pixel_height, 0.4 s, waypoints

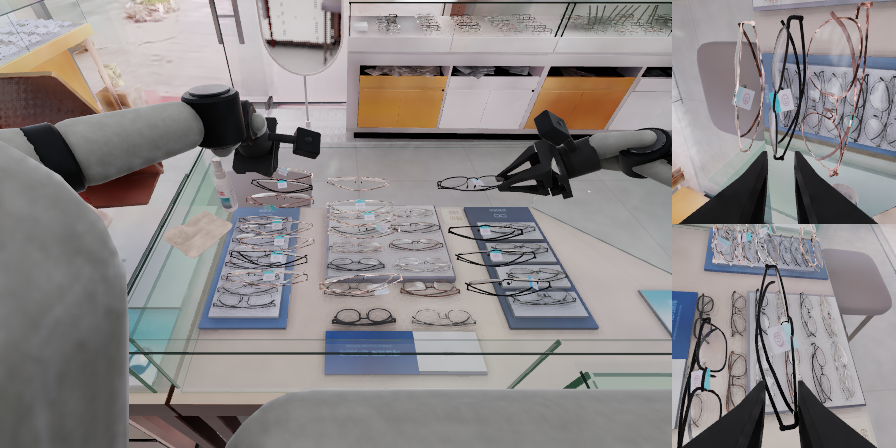R 301 377 474, -80 57 19, 10 -18 98, 20. L -134 380 523, 4 90 44, -4 44 -90, 17. Base. Camera 668, 0 71 70, 100 1 0

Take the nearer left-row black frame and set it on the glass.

R508200249498500501495 L259175262503500501501 B500500500
